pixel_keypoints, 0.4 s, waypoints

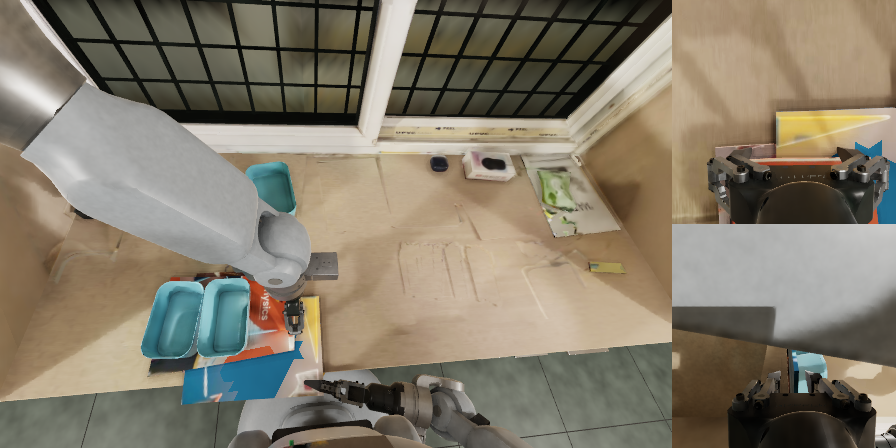R -55 330 557, -98 -19 2, 8 -47 -88, 30. L -83 191 625, 1 53 85, 6 85 -53, 102. Camera 654, 8 -47 -88

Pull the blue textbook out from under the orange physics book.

R529754498473737493473738503 L457598504464663505465584504
